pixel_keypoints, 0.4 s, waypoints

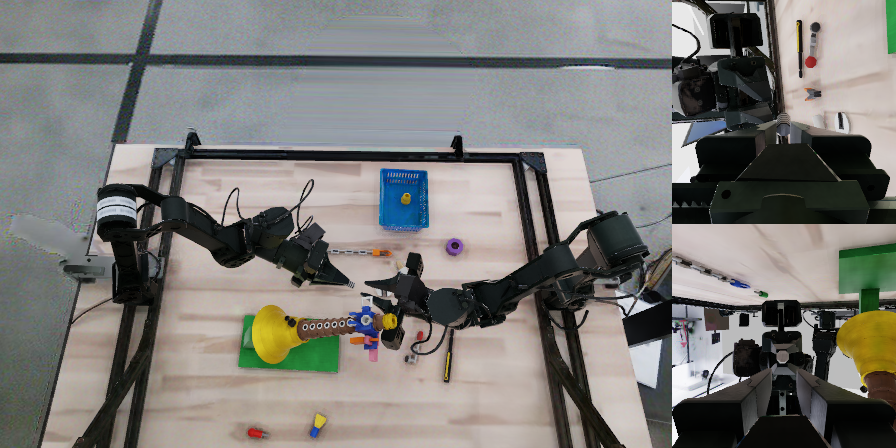R 65 133 961, -90 -20 38, -36 85 -39, 20. L 13 117 975, 90 43 9, -24 31 92, 11. Camera 1045, 0 -42 -91

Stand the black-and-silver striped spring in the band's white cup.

R593623497538588496533611499 L460500332520546337523544343
